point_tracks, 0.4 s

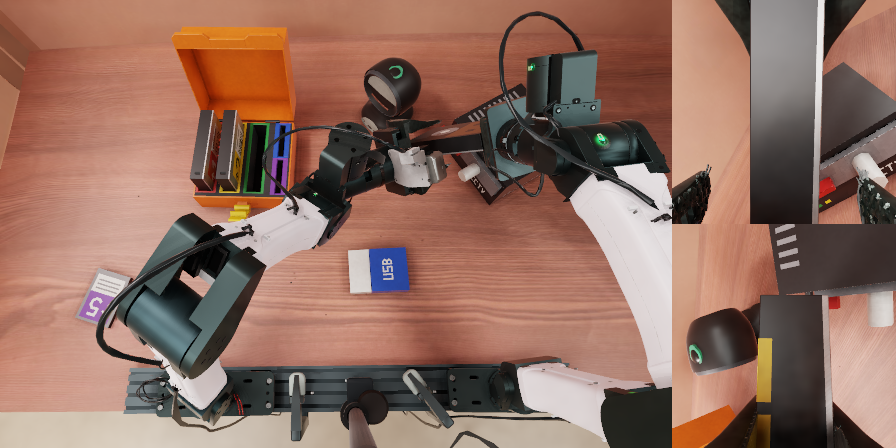R 236 -140 631, -9 -29 95, 29 91 30, 26. L 161 -127 658, 90 -36 27, 27 91 32, 72. Camera 787, -2 -31 -95
0: (530.3, 140.8, 0.516)
1: (485.4, 119.2, 0.624)
2: (490.5, 148.1, 0.637)
10: (370.8, 169.6, 0.626)
11: (440.6, 172.8, 0.673)
12: (429.8, 117.7, 0.644)

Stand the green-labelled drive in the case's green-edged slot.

0: (530.4, 140.8, 0.516)
1: (486.9, 127.5, 0.627)
2: (489.1, 140.0, 0.633)
10: (375.5, 168.5, 0.629)
11: (444.3, 171.8, 0.677)
12: (433.4, 116.9, 0.648)
